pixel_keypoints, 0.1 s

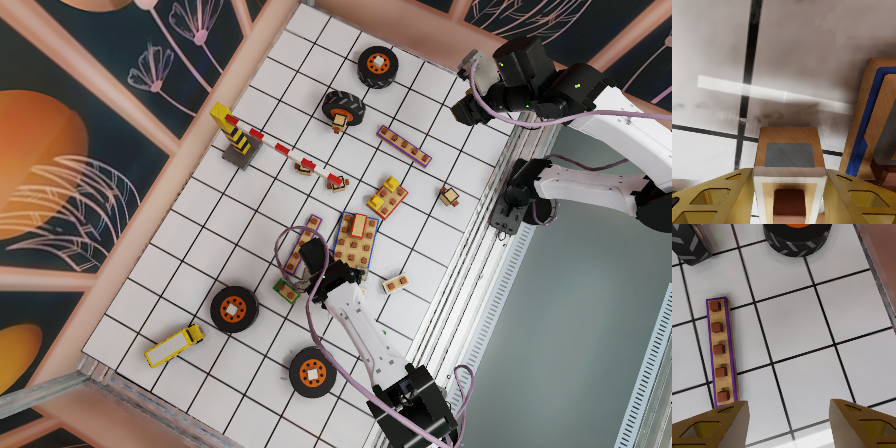R 283 -271 805, -41 -23 88, 69 -71 13, 43. L 24 160 877, 16 22 96, 26 -95 17, 31. Camera 924, 0 -18 -98

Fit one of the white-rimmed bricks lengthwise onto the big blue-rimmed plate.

L506604446516599451509622452
